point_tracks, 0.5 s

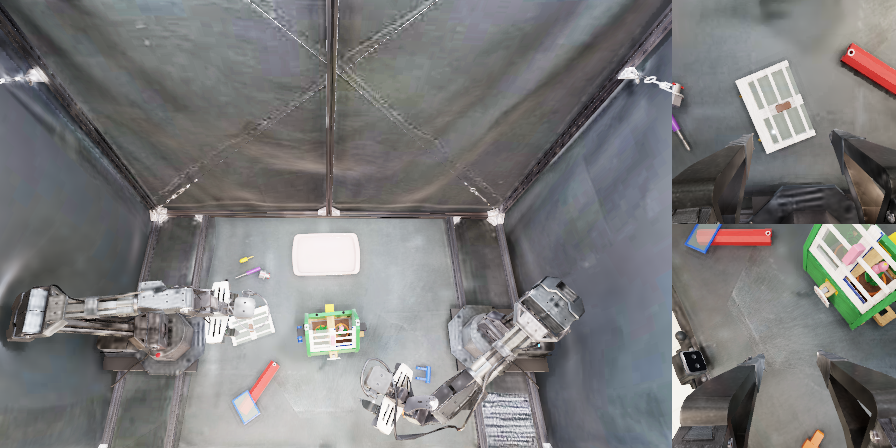R 75 408 967, -62 14 77, 46 -73 50, 40. L -266 260 1064, 32 41 85, 1 90 -44, 61. Camera 1243, 3 -44 -90
0: (403.0, 400.2, 0.874)
1: (361.2, 401.6, 0.952)
2: (371.6, 378.5, 0.982)
10: (211.6, 309.9, 0.962)
11: (236.3, 335.3, 1.046)
12: (239.4, 305.0, 1.082)

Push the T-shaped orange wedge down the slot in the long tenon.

0: (413.3, 434.2, 0.876)
1: (374.0, 419.2, 0.971)
2: (389.4, 399.3, 0.991)
10: (211.7, 309.9, 0.962)
11: (236.3, 335.4, 1.046)
12: (239.3, 305.0, 1.082)
